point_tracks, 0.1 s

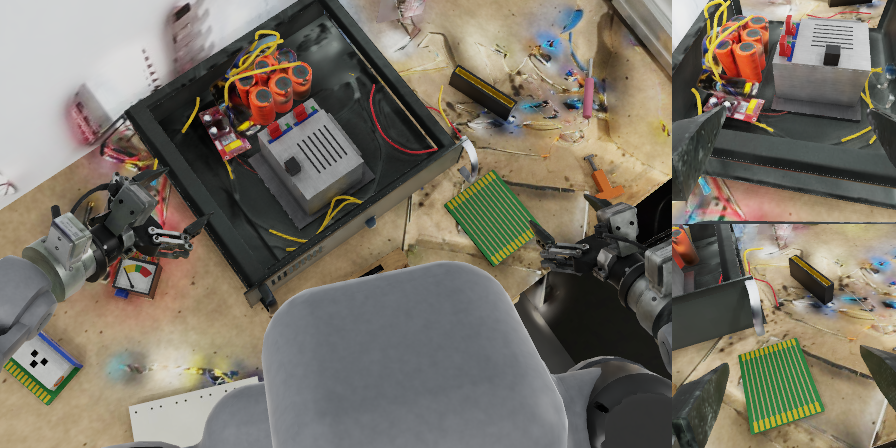R 312 -19 1170, -37 -52 77, 90 -41 15, 88. L -203 -44 1151, 57 -45 69, 71 68 -15, 88. Camera 1293, 0 -28 -96
0: (612.1, 257.2, 1.078)
1: (525.3, 226.1, 1.162)
2: (591.6, 194.5, 1.178)
10: (123.5, 231.6, 1.068)
11: (215.8, 218.9, 1.143)
12: (161.7, 165.6, 1.159)

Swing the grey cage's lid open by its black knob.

10: (144.9, 219.0, 1.087)
11: (235.5, 213.3, 1.160)
12: (185.8, 158.2, 1.179)
